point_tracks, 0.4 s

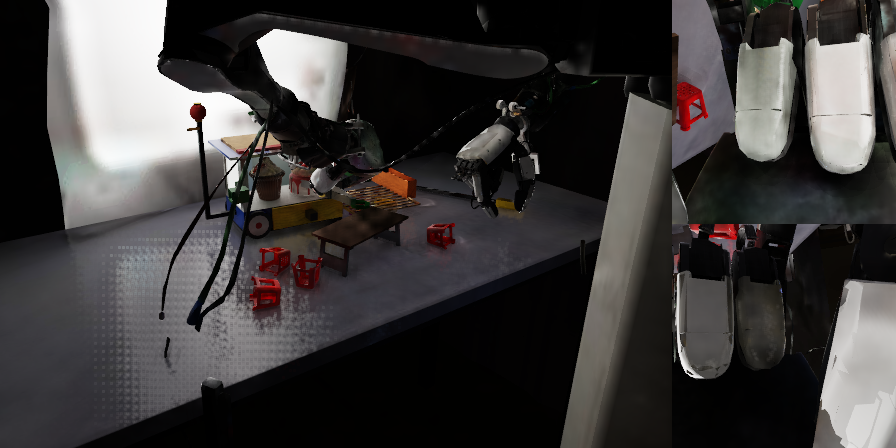R 305 -28 995, 25 89 -39, 97 -23 11, 33, tips 41 100 68, 43 40 74, 27 74 5, 41 73 -7, 56 69 -19. L -9 -66 997, -14 81 57, 81 -23 53, 27, tips 35 -98 73, 36 -45 77, 19 -74 13, 33 -75 -3, 47 -74 -14. Camera 412, 0 -92 -38
0: (482.0, 152.7, 1.042)
1: (491.9, 211.9, 0.992)
2: (519.7, 205.2, 0.998)
3: (0.041, 0.100, 0.068)
4: (0.043, 0.040, 0.074)
5: (0.027, 0.074, 0.005)
6: (0.041, 0.073, -0.007)
7: (0.056, 0.069, -0.019)
10: (341.0, 126.7, 0.928)
11: (341.8, 184.7, 1.010)
12: (320.4, 190.0, 0.985)
13: (0.035, -0.098, 0.073)
14: (0.036, -0.045, 0.077)
15: (0.019, -0.074, 0.013)
16: (0.033, -0.075, -0.003)
17: (0.047, -0.074, -0.014)

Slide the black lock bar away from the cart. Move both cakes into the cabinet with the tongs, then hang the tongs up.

0: (481.9, 152.7, 1.042)
1: (490.4, 212.2, 0.992)
2: (521.2, 204.8, 0.999)
4: (0.043, 0.041, 0.074)
10: (340.5, 128.8, 0.932)
11: (344.8, 185.6, 1.018)
12: (315.9, 192.7, 0.983)
13: (0.034, -0.103, 0.074)
14: (0.036, -0.043, 0.077)
